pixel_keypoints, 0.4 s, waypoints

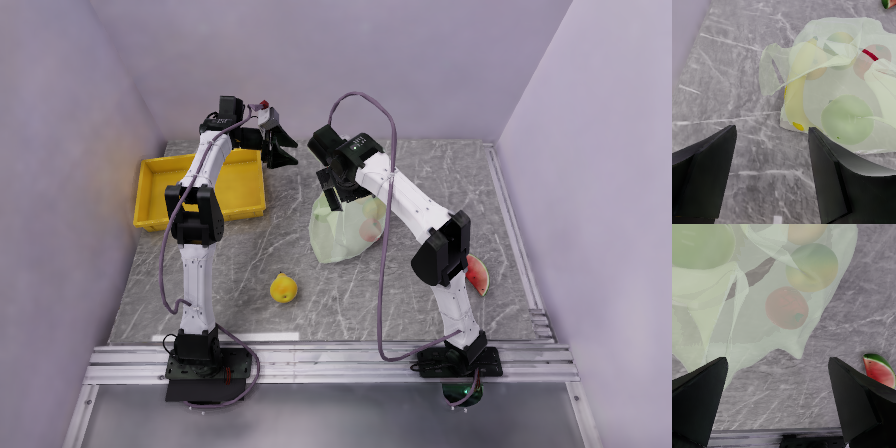R 51 -65 930, 9 8 99, 92 -38 -6, 82. L -120 -204 1024, 97 4 23, 9 85 -52, 60. Camera 952, 1 -52 -85

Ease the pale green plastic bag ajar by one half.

R518451500503473500536452500 L419385504462404507461376502
